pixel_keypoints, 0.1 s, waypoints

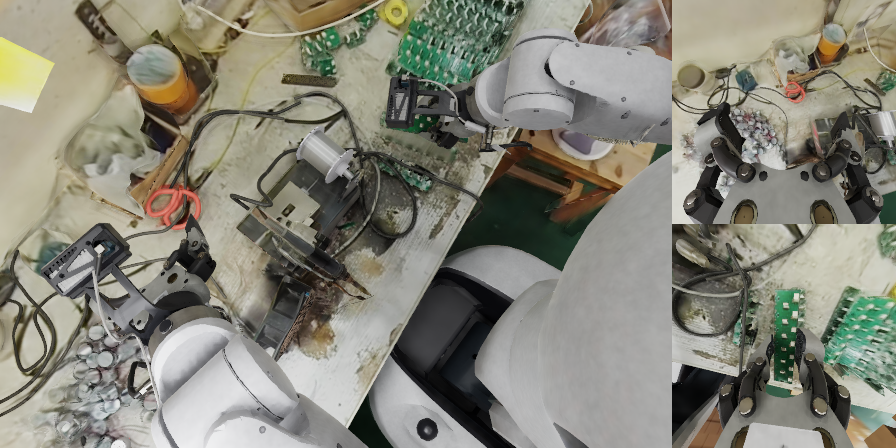R 149 -164 793, -39 2 92, 14 -99 8, 29. L -222 38 568, -54 -46 70, 73 -67 13, 121. Camera 812, 0 -20 -98

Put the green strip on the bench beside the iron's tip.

R638351489587405484592368491
